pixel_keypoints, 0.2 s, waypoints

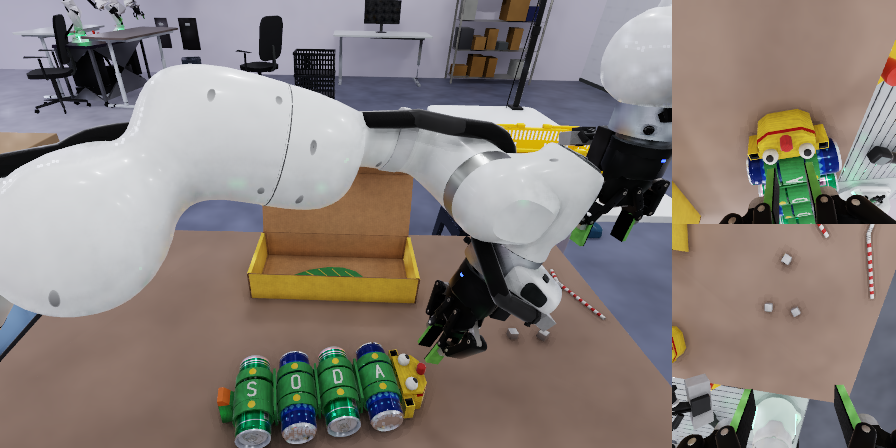R 420 22 602, -3 86 51, 98 -8 19, 75. L 152 197 601, -39 80 45, 13 53 -84, 30. Camera 595, 1 -84 -54

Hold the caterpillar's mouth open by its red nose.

R777455573729549573762555541 L628626528593719531584686522
